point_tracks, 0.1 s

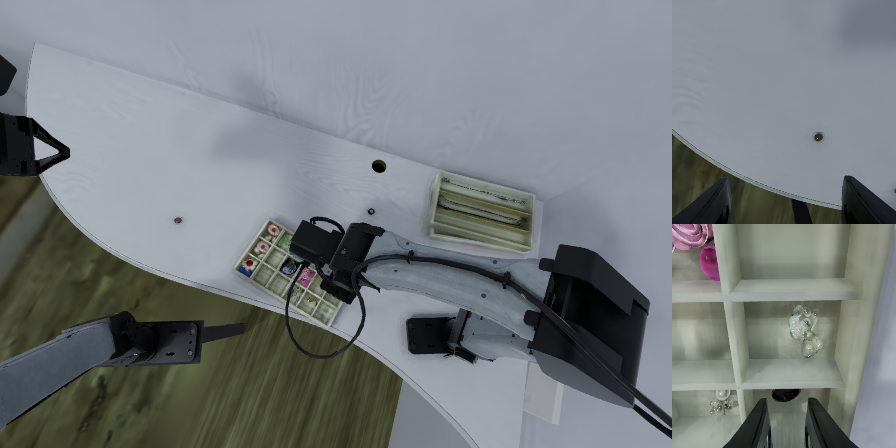R 19 113 638, -5 30 95, 50 -82 28, 20. L -400 -100 407, -1 -14 99, 100 6 2, 54. Camera 668, 7 -29 -95
0: (350.1, 268.7, 0.524)
1: (340.2, 286.3, 0.632)
2: (349.6, 269.9, 0.644)
10: (-84.1, 136.7, 0.289)
11: (65.5, 151.5, 0.408)
12: (9.4, 147.8, 0.407)

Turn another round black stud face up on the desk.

0: (353.2, 265.6, 0.489)
1: (341.3, 284.0, 0.598)
2: (351.1, 266.9, 0.609)
10: (-42.4, 160.3, 0.329)
11: (91.7, 171.1, 0.442)
12: (48.2, 159.4, 0.450)
